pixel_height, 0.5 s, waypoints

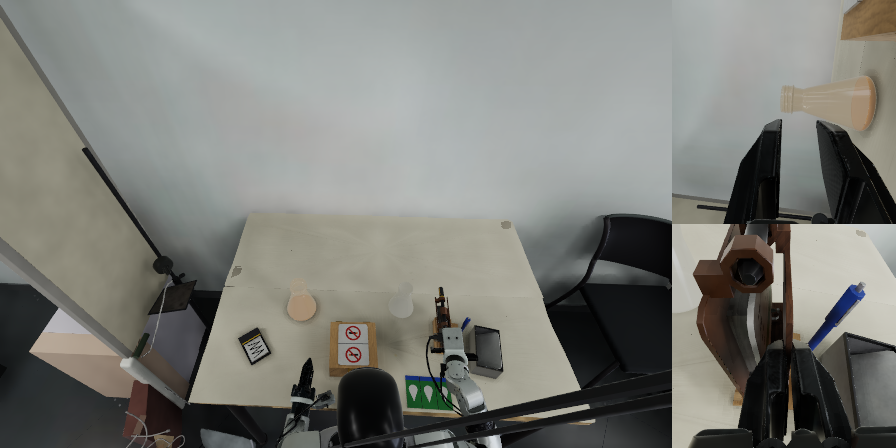R 336 948 424, 23 43 88, 95 -27 -12, 3. L -81 960 351, 16 -9 98, 1 100 9, 21. Camera 1077, 0 73 68, 100 1 0

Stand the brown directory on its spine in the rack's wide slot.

R451340101503500512497 L309363117500500500499
